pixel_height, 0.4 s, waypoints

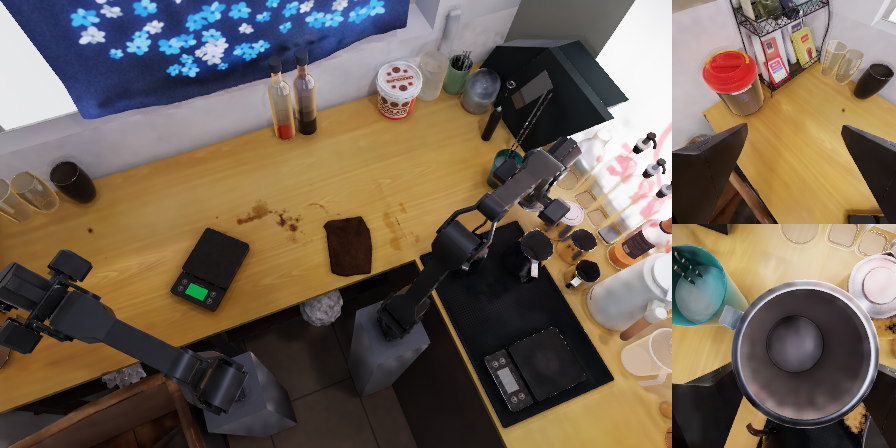R 478 1019 554, 25 94 21, 66 -1 -75, 75. L -573 852 255, -72 62 31, 40 1 91, 86. Camera 1143, 0 90 43, 100 0 0

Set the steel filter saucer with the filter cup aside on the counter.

R455180116500453500489 L036296291
